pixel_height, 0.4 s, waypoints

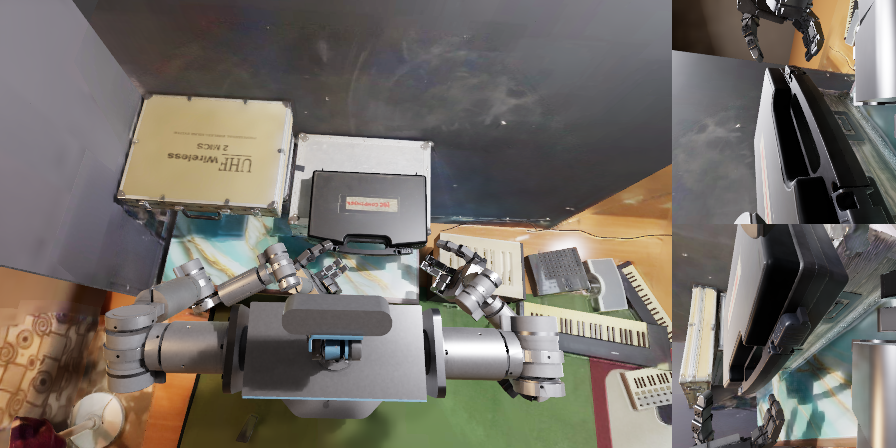R 355 1243 335, -75 1 66, 41 -78 48, 100, tips -104 -25 157, -164 -131 148, -143 -153 149, -51 -80 43, -35 -101 42. L 8 1226 322, 72 -18 67, 56 71 -42, 122, tips -106 26 157, -171 155 139, -148 178 140, -47 84 41, -28 103 41. Camera 1482, 1 94 34, 100 -1 0

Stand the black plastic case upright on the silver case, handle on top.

R438249250497485503505t500501501i496496499m496496499r500500500l500500500 L338256264503505493510t500496501i493507496m493507496r500500500l500500500
